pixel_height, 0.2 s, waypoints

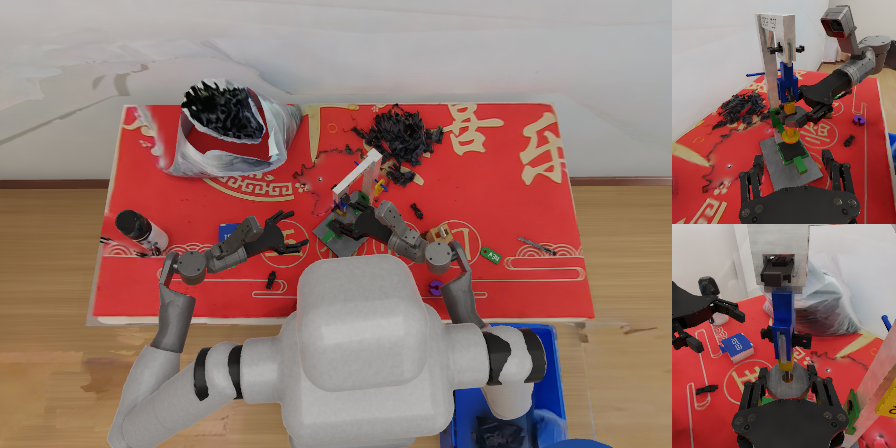R 17 1000 361, -83 21 51, 52 -1 85, 50. L -95 977 315, 86 24 44, 46 -1 -89, 72. Camera 1200, 0 95 32, 100 0 0

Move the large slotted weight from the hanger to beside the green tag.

R350217203500500500458 L297228224500500500500
